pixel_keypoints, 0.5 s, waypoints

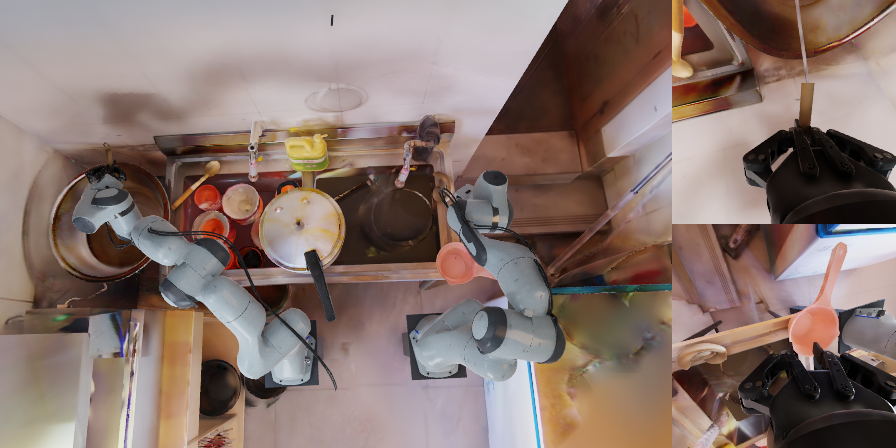R 459 42 1627, 0 52 86, -17 84 -51, 39. L -814 -218 1675, -11 -65 75, -98 -5 -19, 10. Camera 1794, -6 -24 -97

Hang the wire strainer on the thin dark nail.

R638491500629505502629531498 L242438403243404402249403401
